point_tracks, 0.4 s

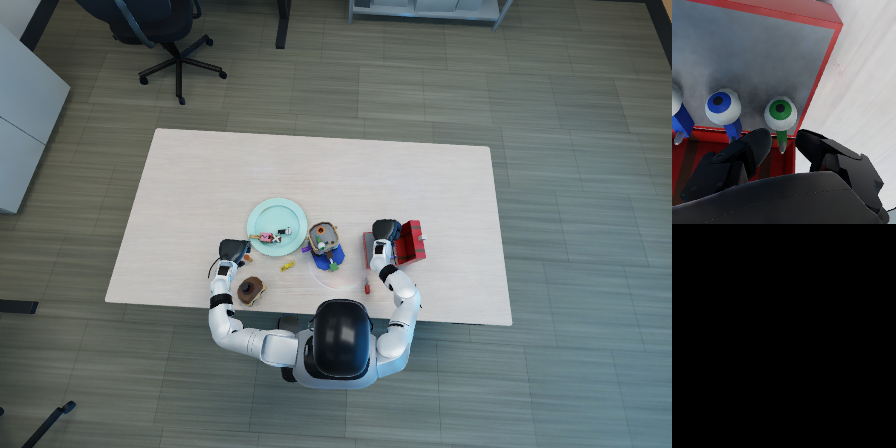R 200 35 1122, 46 15 87, -26 -92 29, 19, tips -9 69 129, -9 94 128, -47 41 57. L -333 118 1077, -1 31 95, 31 -90 30, 31, tips 4 64 123, 3 103 129, 45 46 56. Camera 1132, 1 -32 -95
0: (378.1, 229.2, 1.017)
1: (390.5, 238.1, 1.116)
2: (387.2, 228.5, 1.128)
3: (-0.009, 0.069, 0.129)
4: (-0.009, 0.094, 0.128)
5: (-0.047, 0.041, 0.057)
10: (234.1, 248.9, 0.963)
11: (247.3, 250.1, 1.085)
12: (241.6, 263.1, 1.070)
13: (0.004, 0.064, 0.123)
14: (0.003, 0.103, 0.129)
15: (0.045, 0.046, 0.056)

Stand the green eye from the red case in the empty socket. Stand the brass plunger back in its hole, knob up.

0: (378.2, 230.0, 1.027)
1: (390.2, 238.6, 1.126)
2: (387.3, 230.0, 1.137)
4: (-0.009, 0.095, 0.128)
10: (235.4, 249.4, 0.971)
11: (248.6, 249.9, 1.093)
12: (242.1, 264.6, 1.076)
13: (0.003, 0.065, 0.123)
14: (0.003, 0.102, 0.129)
